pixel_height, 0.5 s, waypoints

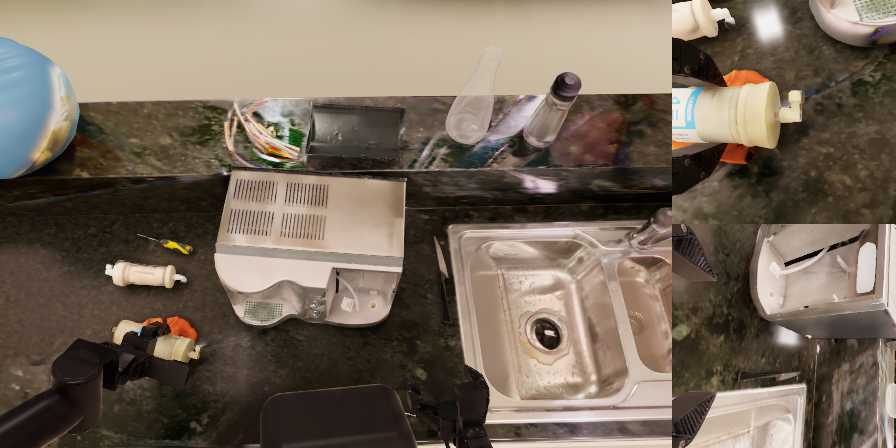R 215 1160 235, -14 58 80, 99 1 17, 103. L -383 1255 307, 6 92 38, -27 38 -88, 56. Camera 1291, 1 90 44, 100 -1 0

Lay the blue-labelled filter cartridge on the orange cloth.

L161344035500500500518
